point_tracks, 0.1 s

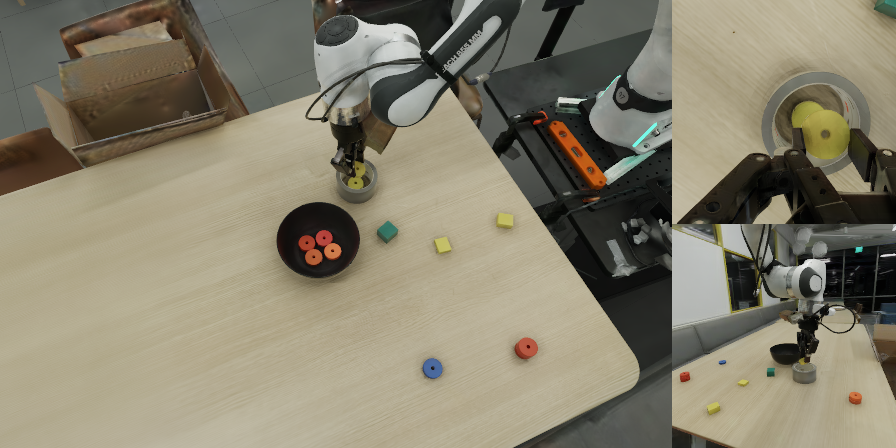R 41 -127 1045, 13 51 85, -46 79 -40, 35. Camera 958, -1 -46 -89
0: (349.2, 127.6, 0.943)
1: (360.6, 156.0, 1.056)
2: (349.3, 174.8, 1.034)

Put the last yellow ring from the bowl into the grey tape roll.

0: (350.3, 126.2, 0.944)
1: (357.9, 160.7, 1.050)
2: (353.8, 167.5, 1.042)
